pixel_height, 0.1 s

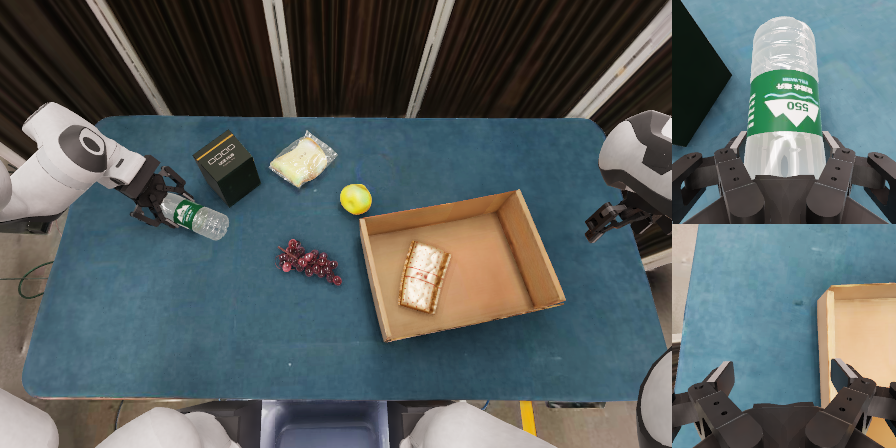R 520 674 242, 4 98 -21, -98 0 -19, 85. L -367 856 360, 52 82 -23, -40 0 -92, 61. Camera 885, 1 93 36, 100 -1 0

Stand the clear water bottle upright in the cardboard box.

R614233211500500500499 L180210035500500500460
